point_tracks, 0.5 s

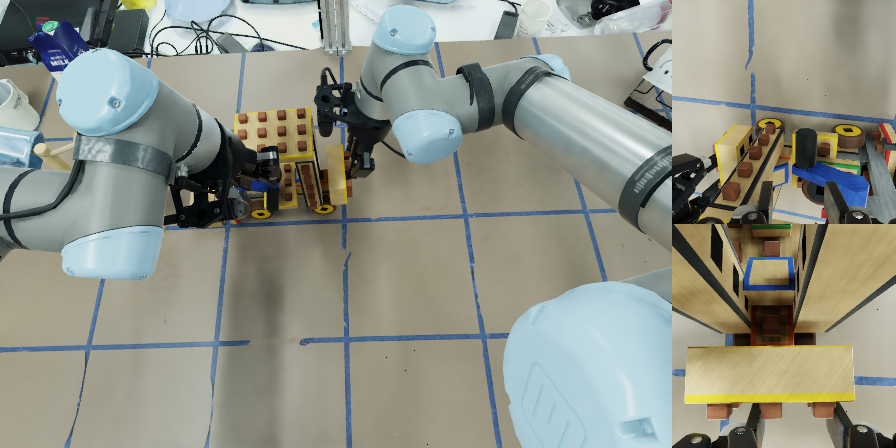R 29 -115 820, -20 42 88, -5 -91 42, 46. L -118 -66 659, 26 15 95, -96 16 24, 39. Camera 802, -5 -42 -91
0: (368.6, 123.4, 0.714)
1: (352.8, 178.1, 0.806)
2: (350.3, 148.7, 0.834)
10: (217.5, 157.3, 0.544)
11: (241.2, 183.9, 0.666)
12: (276.6, 176.8, 0.652)

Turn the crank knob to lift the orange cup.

0: (368.7, 123.5, 0.714)
1: (353.1, 181.5, 0.803)
2: (350.2, 145.5, 0.837)
10: (217.4, 156.9, 0.544)
11: (241.2, 183.4, 0.666)
12: (276.6, 176.3, 0.652)
